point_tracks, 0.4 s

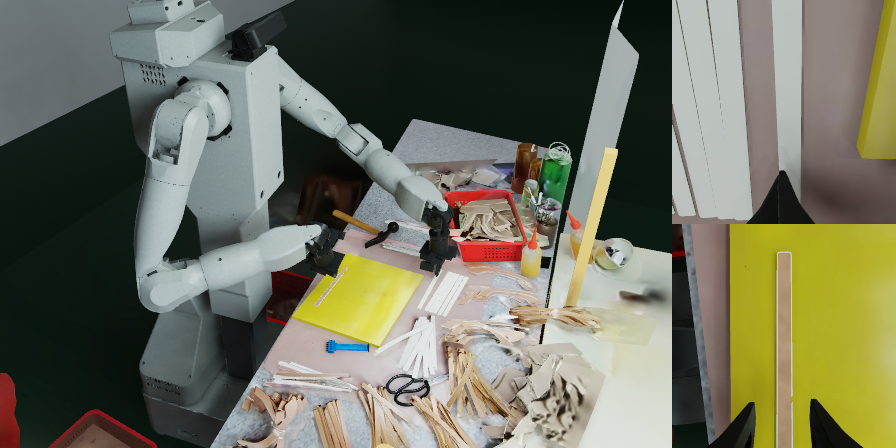R -17 148 2010, 18 54 82, 89 26 -37, 30. L 317 152 2084, 5 83 55, -89 -22 40, 0. Camera 1327, 0 -83 -56
0: (322.3, 253.2, 1.911)
1: (322.9, 270.8, 2.019)
2: (337.7, 275.6, 2.001)
10: (439.1, 241.3, 2.018)
11: (434.7, 271.9, 2.088)
12: (440.8, 273.5, 2.080)

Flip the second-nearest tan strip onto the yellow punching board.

0: (322.4, 253.3, 1.911)
1: (322.9, 270.8, 2.019)
2: (337.8, 275.7, 2.001)
10: (439.3, 242.4, 2.015)
11: (433.3, 272.5, 2.087)
12: (439.4, 274.4, 2.080)
